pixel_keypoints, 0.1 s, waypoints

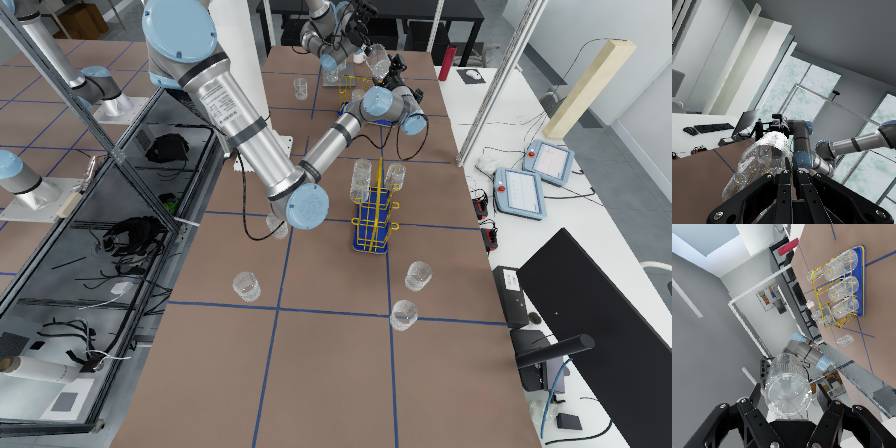R 165 -562 1020, -22 -83 52, -51 55 66, 88. L 119 -630 1037, 27 83 -48, -82 -6 -57, 6. Camera 1004, 1 -57 -82

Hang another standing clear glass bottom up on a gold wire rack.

R556294502551254516540278489 L522220497531244501534246495
